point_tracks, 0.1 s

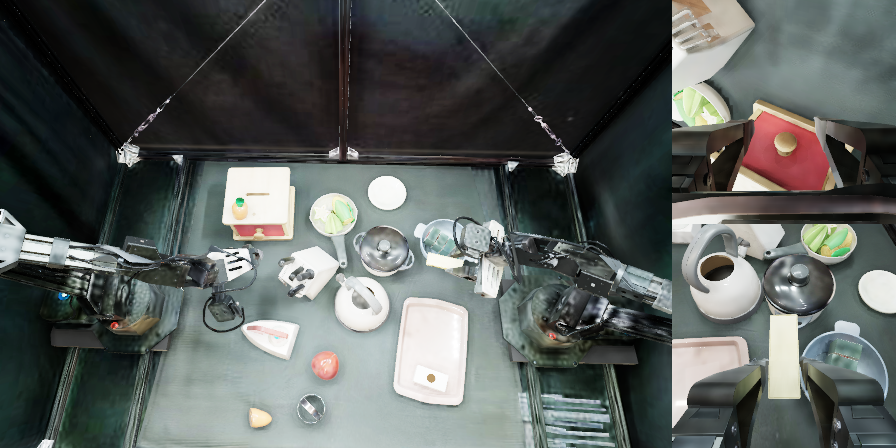R 247 84 922, -63 14 76, 26 -89 37, 26. L -195 77 979, 41 -1 91, -88 26 39, 47. Camera 1015, -1 -40 -91
0: (503.5, 259.3, 0.830)
1: (449.8, 273.4, 0.914)
2: (453.2, 253.4, 0.931)
10: (215.1, 262.6, 0.869)
11: (238.4, 261.1, 0.992)
12: (262.1, 254.3, 0.965)

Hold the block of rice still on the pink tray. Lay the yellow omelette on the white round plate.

0: (496.4, 244.9, 0.844)
1: (444.8, 254.1, 0.931)
2: (446.5, 245.8, 0.939)
10: (218.5, 251.4, 0.894)
11: (239.7, 248.0, 1.018)
12: (263.8, 243.0, 0.991)
